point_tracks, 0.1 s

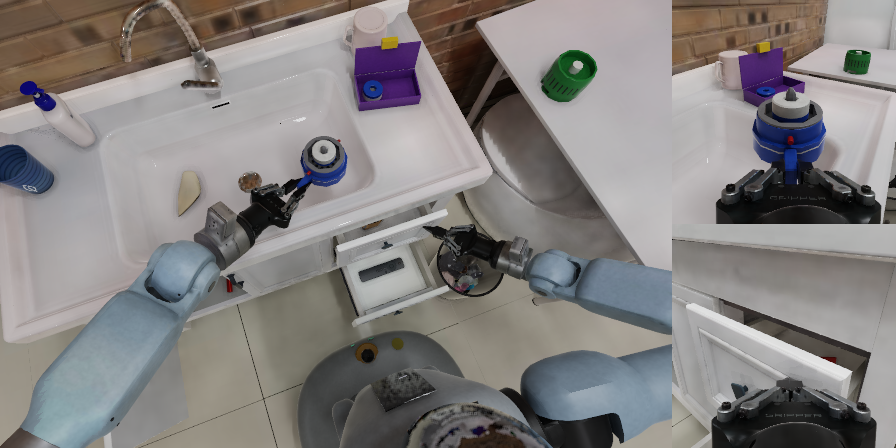R 229 10 959, -79 -33 51, 51 -83 25, 0. L -62 -84 759, 58 -53 62, 77 61 -19, 14. Camera 1339, 0 -30 -95
0: (472.1, 244.9, 0.898)
1: (424.2, 231.2, 0.957)
2: (427.7, 224.7, 0.962)
10: (263.7, 213.0, 0.685)
11: (311.6, 187.3, 0.756)
12: (298.9, 177.4, 0.763)

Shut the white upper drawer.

0: (468.9, 239.8, 0.903)
1: (422.1, 224.2, 0.961)
2: (425.9, 218.0, 0.965)
10: (263.8, 213.2, 0.685)
11: (309.0, 185.3, 0.758)
12: (301.5, 179.5, 0.762)
